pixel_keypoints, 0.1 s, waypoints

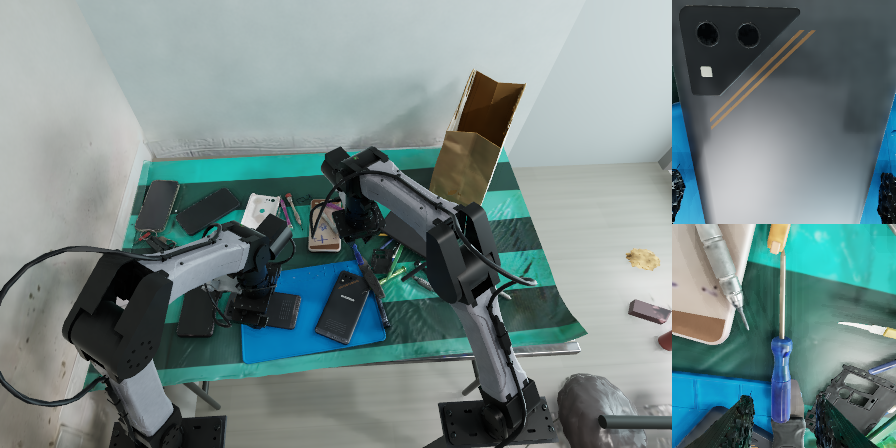R 49 38 948, 1 56 83, 96 -25 16, 32. L -161 177 901, -2 59 81, 16 -80 58, 94. Camera 864, 0 -56 -83

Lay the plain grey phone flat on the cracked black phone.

R523479500511528501531521499 L420584507433596497422648519
